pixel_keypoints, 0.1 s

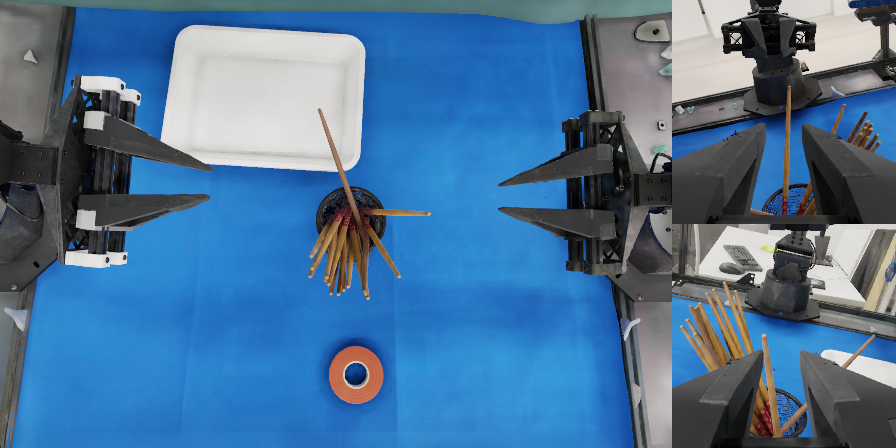R 169 -26 426, -100 3 -3, -3 -100 0, 19. L -118 -35 373, 100 8 0, -8 100 -1, 18. Camera 665, 2 -21 -98

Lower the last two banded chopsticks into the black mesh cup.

R792457503671495508669429508 L223421505362476508367400509
